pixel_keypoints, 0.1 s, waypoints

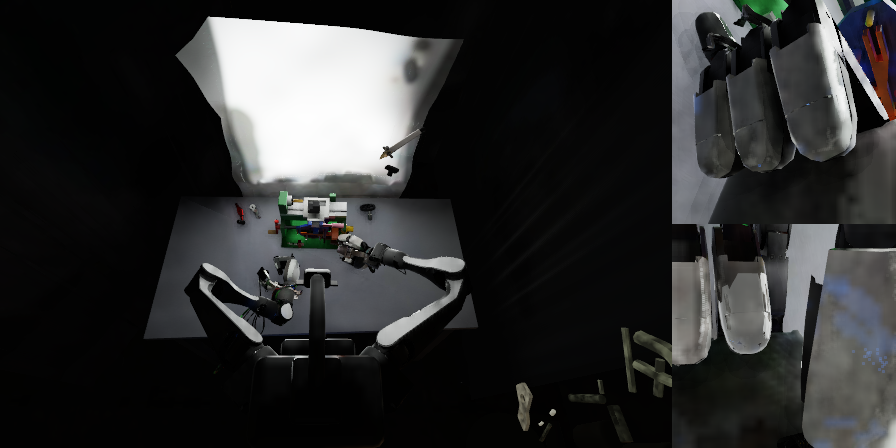R 21 63 1377, -47 -75 46, -2 -51 -86, 22, tips 39 98 68, 43 51 73, 26 76 4, 40 74 -8, 53 73 -26. L -252 173 1363, -54 14 83, 52 -72 46, 89, tips 30 -133 73, 32 -18 78, 20 -73 12, 33 -72 -2, 47 -71 -16. Camera 1301, 2 -51 -86

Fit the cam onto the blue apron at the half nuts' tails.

R521572487505540491505530483i500501500m500500500 L441550505435541503422570509t501503500i500498500
